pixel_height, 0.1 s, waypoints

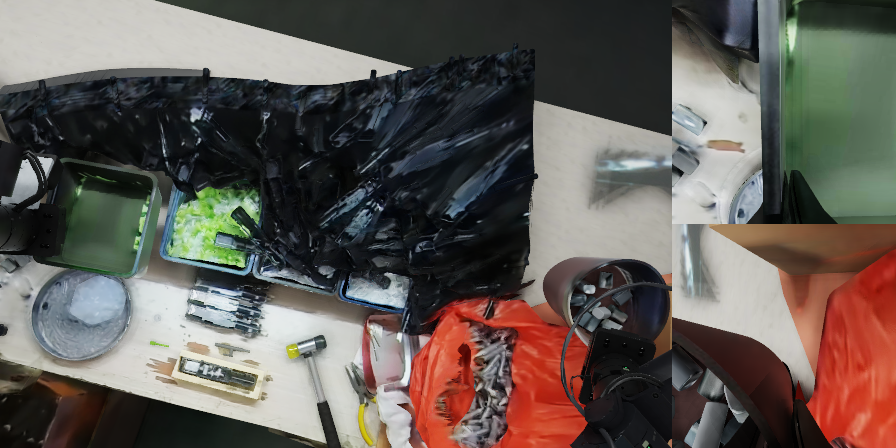R 472 679 17, 49 77 42, -5 50 -86, 13. L -301 768 177, 13 97 21, 99 -11 -9, 3. Camera 890, 13 96 25, 99 -13 0

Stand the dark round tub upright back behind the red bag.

R602317172503506500495 L068237072486501502497
